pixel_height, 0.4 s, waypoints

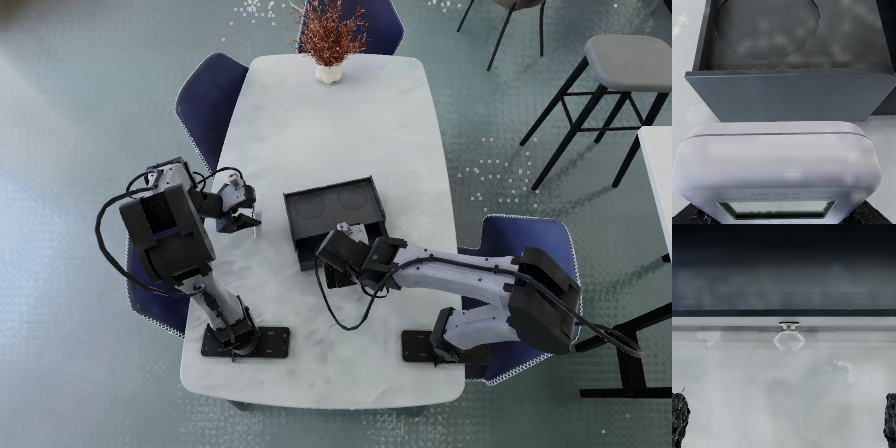R 24 795 343, -16 89 43, 97 7 23, 91. L -212 769 474, 73 65 19, 22 4 -98, 50. Camera 871, -1 87 50, 100 1 0

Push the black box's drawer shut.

R350264064514501494501 L256215109498501496489
